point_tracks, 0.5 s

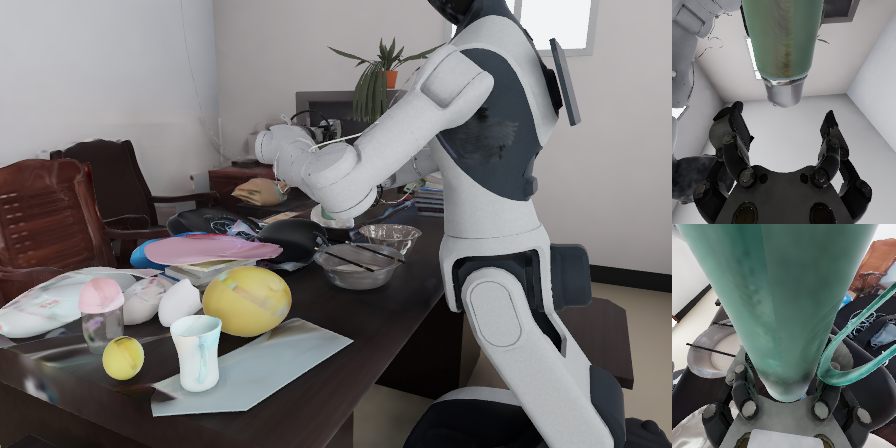R -14 -90 1485, -60 29 -75, -80 -15 58, 89. L -36 -257 1378, 37 -33 87, -93 -10 36, 97. Camera 493, 0 -97 -26
0: (354.5, 183.9, 1.575)
1: (346.4, 195.6, 1.453)
2: (316.9, 191.4, 1.516)
10: (303.8, 137.9, 1.274)
11: (303.3, 129.2, 1.399)
12: (342.6, 130.8, 1.357)

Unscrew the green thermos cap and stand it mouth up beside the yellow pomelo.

0: (353.7, 181.3, 1.576)
1: (339.5, 191.3, 1.466)
2: (321.1, 188.5, 1.506)
10: (303.5, 137.4, 1.274)
11: (302.8, 128.7, 1.399)
12: (342.4, 130.3, 1.357)
